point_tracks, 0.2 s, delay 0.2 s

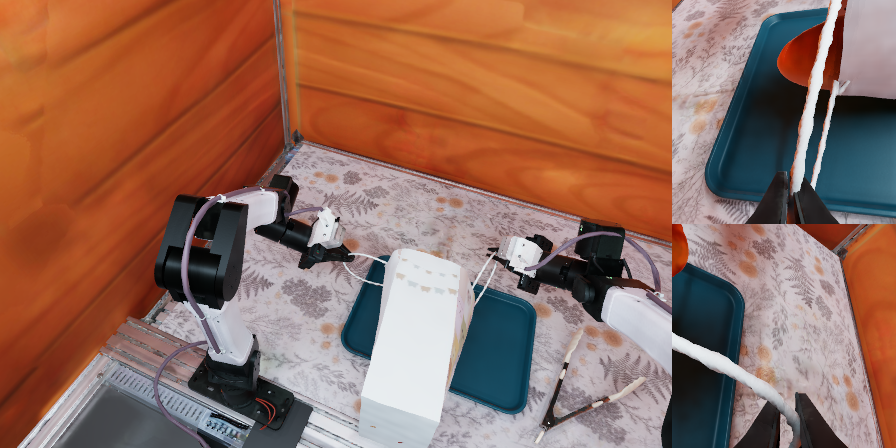R 309 58 842, -67 -20 72, 33 -94 4, 9. L 25 69 887, 89 39 24, -24 83 -50, 5. Camera 849, 1 -66 -75
0: (557.3, 270.8, 0.756)
1: (491.4, 260.6, 0.842)
2: (496.0, 246.7, 0.843)
10: (295.3, 234.9, 0.859)
11: (347.0, 262.7, 0.881)
12: (349.7, 252.4, 0.893)

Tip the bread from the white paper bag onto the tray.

0: (557.0, 275.9, 0.760)
1: (490.3, 264.6, 0.840)
2: (493.4, 254.9, 0.843)
10: (291.8, 238.8, 0.861)
11: (344.0, 266.1, 0.880)
12: (346.0, 258.0, 0.892)
